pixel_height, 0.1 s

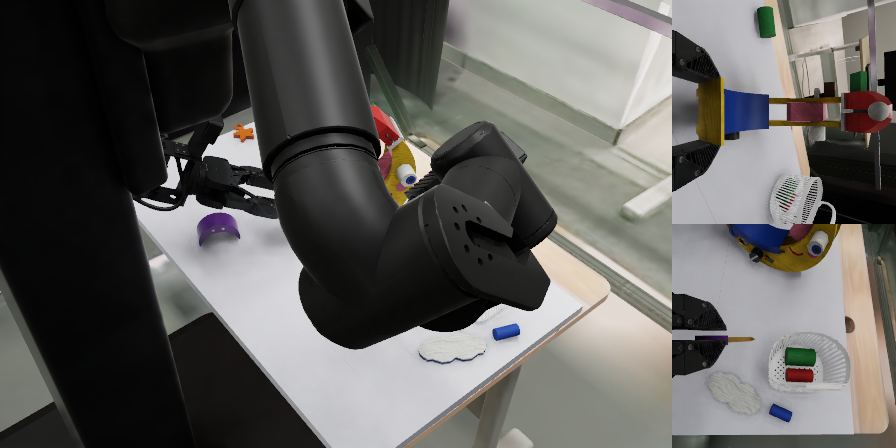R 141 723 705, 2 91 42, 66 30 -68, 11. L -88 801 937, 87 43 22, 24 -1 -97, 61. Camera 898, 0 68 73, 100 0 0

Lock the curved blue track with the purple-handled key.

R432261175500500500489 L282200090502501494459
